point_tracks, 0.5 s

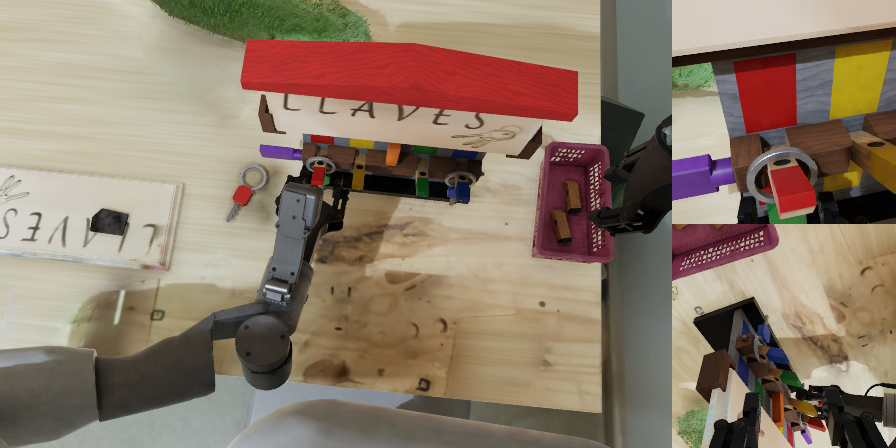R 260 -26 583, -21 17 96, -44 86 -25, 40. L -20 -61 820, 25 -80 55, 97 25 -7, 40. Camera 841, 0 -27 -96
0: (711.2, 163.0, 0.467)
1: (620.8, 169.9, 0.590)
2: (600.0, 223.7, 0.575)
10: (295.9, 252.9, 0.755)
11: (343.0, 184.0, 0.818)
12: (299.8, 173.2, 0.822)

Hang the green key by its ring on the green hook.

0: (711.3, 162.9, 0.467)
1: (620.9, 169.6, 0.590)
2: (599.9, 223.8, 0.575)
10: (297.8, 251.6, 0.757)
11: (333.8, 179.9, 0.821)
12: (310.9, 174.4, 0.823)
